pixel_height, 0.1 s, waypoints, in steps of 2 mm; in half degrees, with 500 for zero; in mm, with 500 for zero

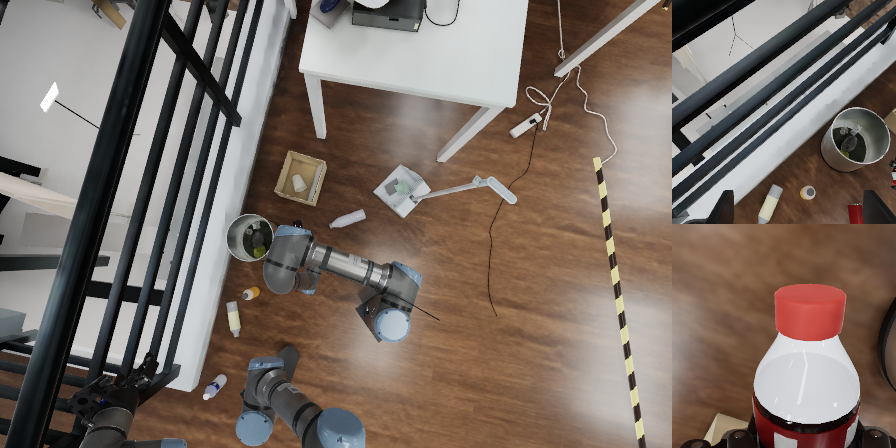R -198 1698 125, -11 93 35, -98 -3 -21, 53. L -530 862 -288, -28 87 40, 81 0 58, 88. Camera 1837, 0 99 10, 100 0 0

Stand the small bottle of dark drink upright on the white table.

R299229109503517506460
